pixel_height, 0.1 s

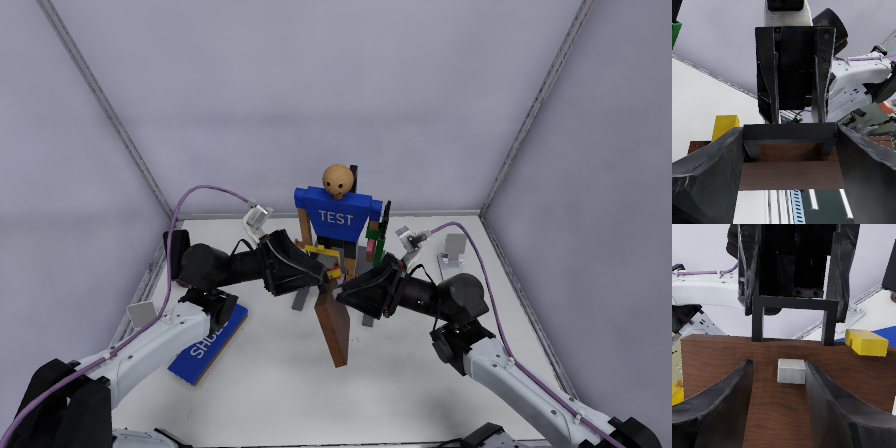R 16 496 309, -95 -23 23, 6 59 81, 39. L -39 478 340, 97 -21 8, -7 -61 -79, 64. Camera 836, 0 72 69, 100 0 0

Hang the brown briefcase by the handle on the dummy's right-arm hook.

R347291332497500498501 L316271357500500500459
